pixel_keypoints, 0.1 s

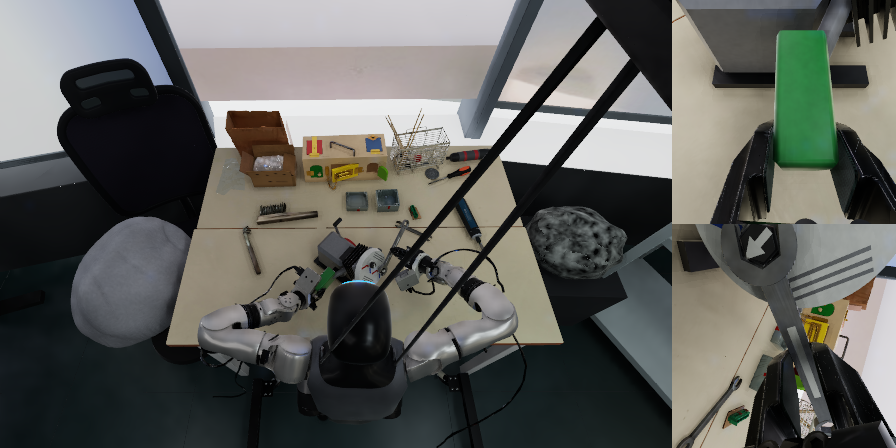R 173 81 1032, -66 -28 70, -58 -42 -70, 14. L -49 186 1043, 51 -18 84, 77 54 -35, 30. Camera 1061, -1 -53 -85

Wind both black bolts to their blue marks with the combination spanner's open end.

R593566510561547504559542514 L459615500486596505481590495
